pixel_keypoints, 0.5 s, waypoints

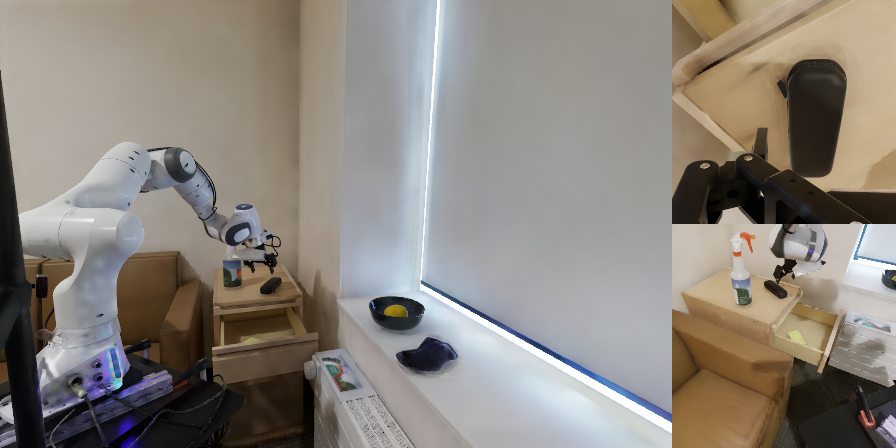R -331 221 1504, 10 84 53, -97 -2 22, 90. Camera 542, 2 -99 -14

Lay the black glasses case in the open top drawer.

R425541518443572518419570517
